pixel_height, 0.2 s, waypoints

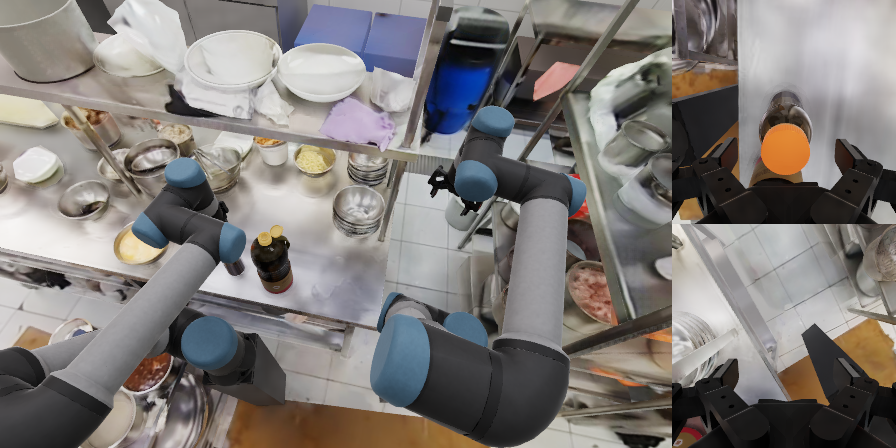R 327 732 533, 0 100 2, 77 1 -64, 85. L -314 839 474, 0 100 0, 16 0 99, 85. Camera 1047, 2 85 53, 100 -2 0

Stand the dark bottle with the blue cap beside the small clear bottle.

L209238208500500500501
